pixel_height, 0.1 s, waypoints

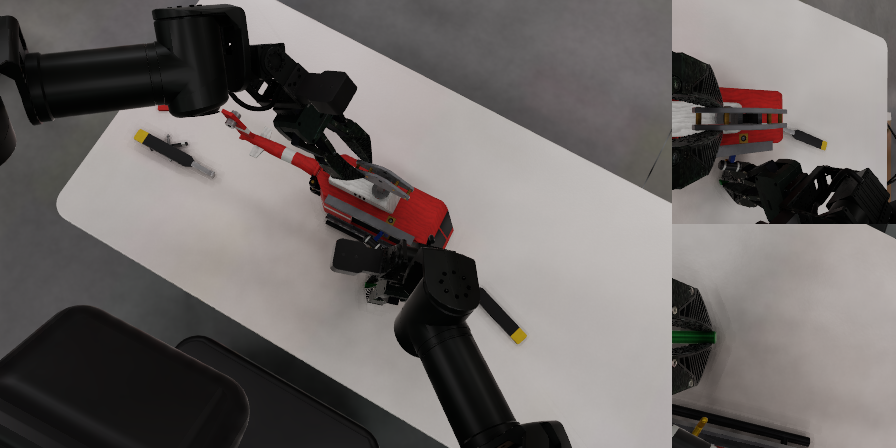R 67 1165 201, -26 97 5, 17 0 99, 11. L 42 960 352, 60 74 -32, -48 1 -88, 20. Camera 1179, 0 97 26, 100 0 0

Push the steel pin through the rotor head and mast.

R372287029499501499489 L362168219500501501480
